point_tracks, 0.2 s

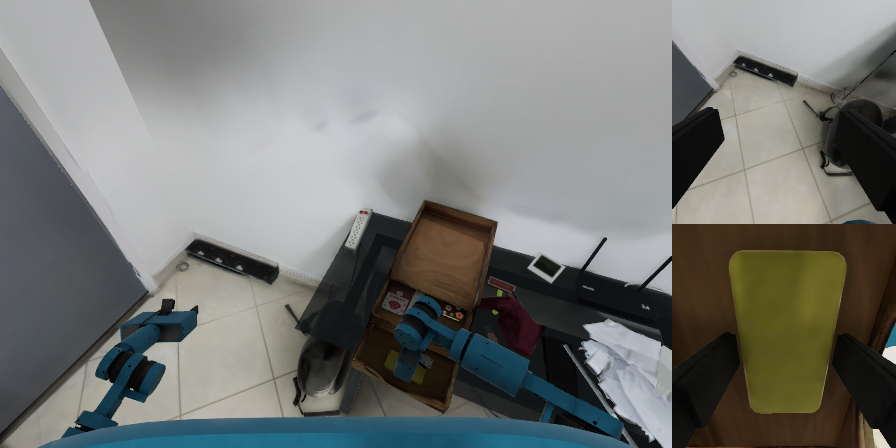R 195 393 888, 0 72 70, -47 62 -63, 63. L -435 245 899, -4 -6 100, 100 -1 4, 72. Base. Camera 935, 0 -71 -70
0: (413.4, 345.9, 0.804)
1: (410.9, 352.4, 0.914)
2: (401.1, 379.2, 0.862)
10: (159.1, 327.5, 0.779)
11: (197.6, 310.7, 0.900)
12: (164.3, 311.4, 0.897)
base: (0.000, 0.000, 0.000)

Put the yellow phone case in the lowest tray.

0: (413.3, 345.9, 0.804)
1: (410.9, 351.8, 0.916)
2: (400.7, 379.9, 0.861)
10: (159.0, 327.5, 0.779)
11: (197.5, 310.7, 0.900)
12: (164.2, 311.4, 0.897)
base: (0.000, 0.000, -0.001)
